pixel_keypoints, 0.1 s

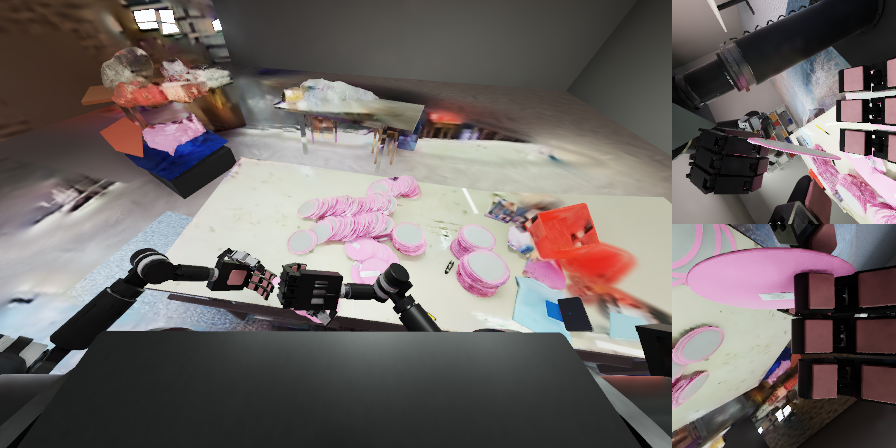R -155 217 637, -79 60 15, -61 -80 1, 3, tips -18 94 159, -32 92 123, -37 113 101, -34 133 78. L -271 198 721, 80 -50 35, -37 -85 -38, 61, tips -25 -97 159, -20 -160 172, -28 -182 148, -28 -199 118. Base. Camera 932, 0 -65 -76

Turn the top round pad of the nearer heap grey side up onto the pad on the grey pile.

R482566500456597500454593500t500500500i501499499m500500500r500500500 L416613497442573502450592496t500500500i500500500m500500500r500500500 B500500503
